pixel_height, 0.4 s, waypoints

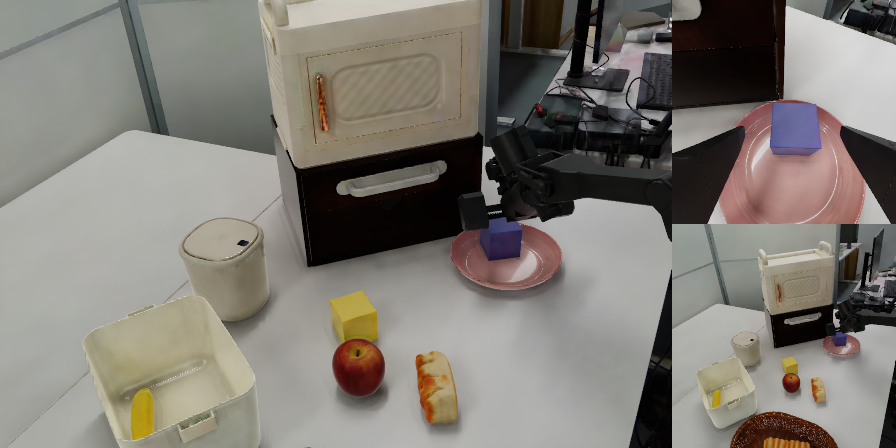R 243 689 1045, -9 67 74, 99 -2 13, 86. Camera 797, -4 55 83, 100 8 0

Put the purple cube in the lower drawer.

R501235040500502499500
